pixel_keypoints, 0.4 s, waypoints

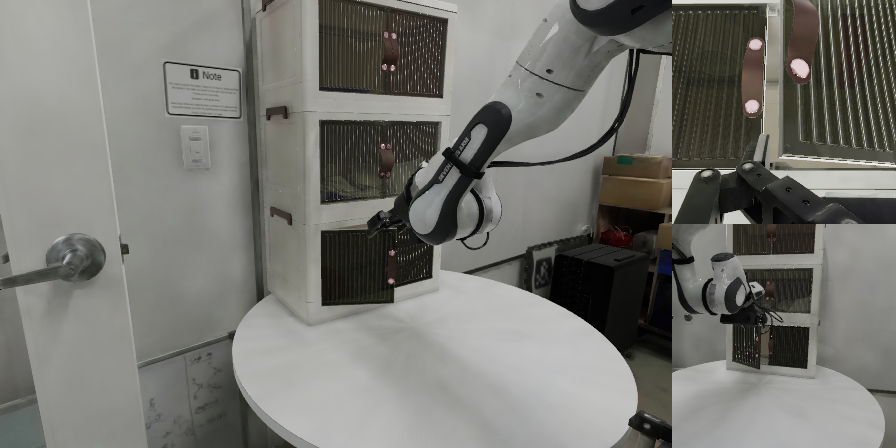R 117 20 971, -38 46 80, -87 12 -48, 87. Camera 486, 0 -97 -23

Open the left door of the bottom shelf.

R565484469557515473522523471
